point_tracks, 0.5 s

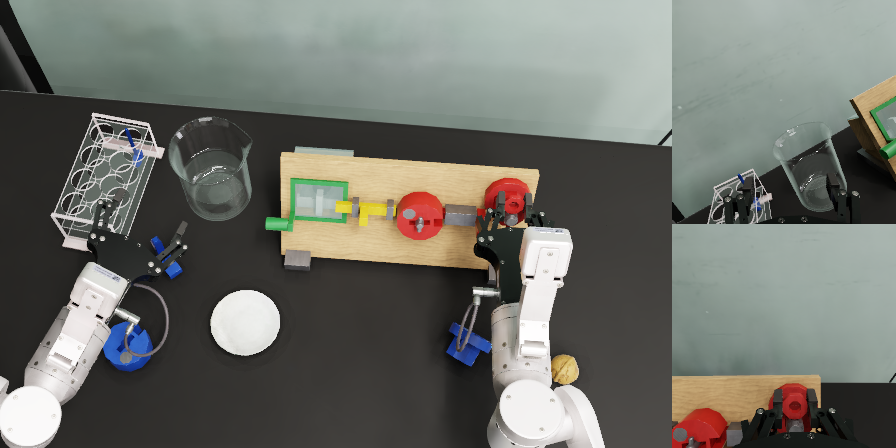R 202 -20 959, 8 -84 53, 100 7 -3, 22. L -216 -8 973, 38 -81 44, 87 48 14, 71. Camera 1007, 0 -44 -90
0: (518.2, 300.8, 0.895)
1: (495.4, 205.2, 0.960)
2: (533.0, 207.8, 0.959)
10: (95.6, 306.1, 0.920)
11: (183.6, 235.8, 0.979)
12: (112.5, 197.6, 0.966)

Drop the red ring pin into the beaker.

0: (529.1, 258.6, 0.853)
1: (509.7, 162.0, 0.918)
2: (538.1, 163.9, 0.917)
10: (127.2, 342.3, 0.881)
11: (220.0, 273.6, 0.924)
12: (190.3, 249.2, 0.931)
